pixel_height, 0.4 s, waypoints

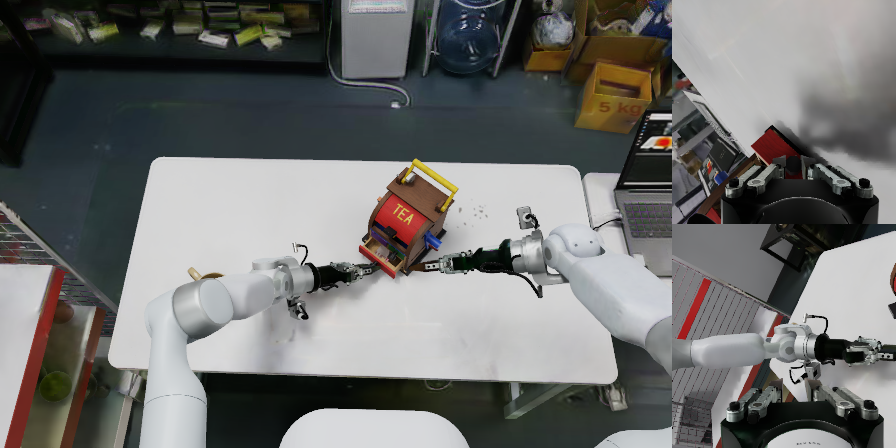R 142 1053 447, -92 40 6, 38 82 43, 24. L 74 1308 556, 86 41 32, -52 70 50, 17. Camera 1338, -2 89 46, 100 2 0

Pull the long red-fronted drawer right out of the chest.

R416268284499500500501 L377265028500499500496
